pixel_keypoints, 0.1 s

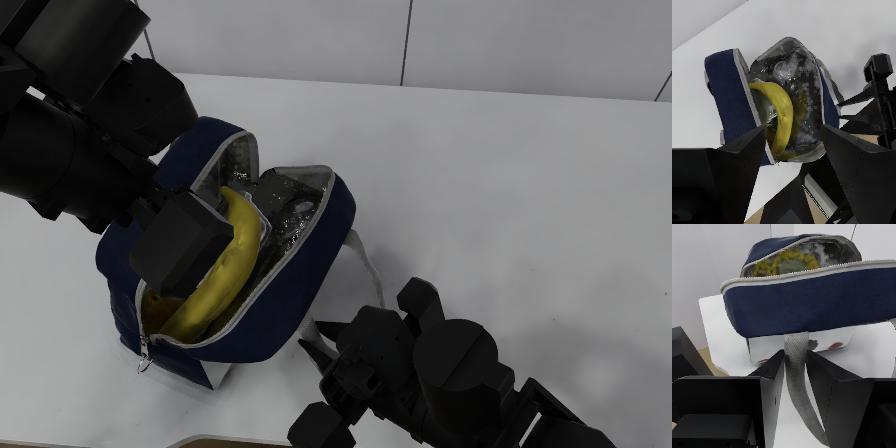R -20 112 580, -74 -28 62, 62 -65 44, 16. L -130 -10 487, 33 22 92, 72 57 -39, 50. Camera 673, 0 -57 -82

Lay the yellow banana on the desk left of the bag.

R581758500473685506486662494 L257410511388511513322443512
